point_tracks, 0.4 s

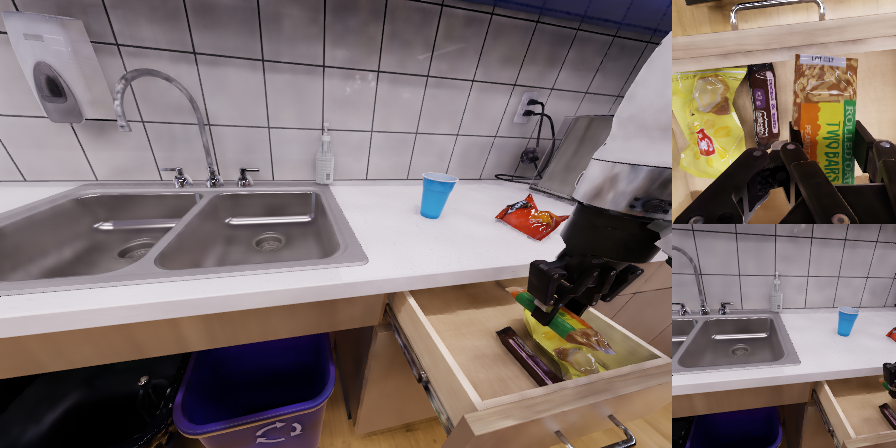R 322 133 310, -3 91 42, -99 1 -11, 39. Camera 441, 5 -89 -46
0: (601.8, 243.9, 0.260)
1: (573.2, 313.5, 0.314)
2: (537.6, 315.9, 0.307)

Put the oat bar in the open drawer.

0: (550.2, 295.8, 0.317)
1: (527.8, 345.9, 0.373)
2: (507.3, 350.1, 0.364)
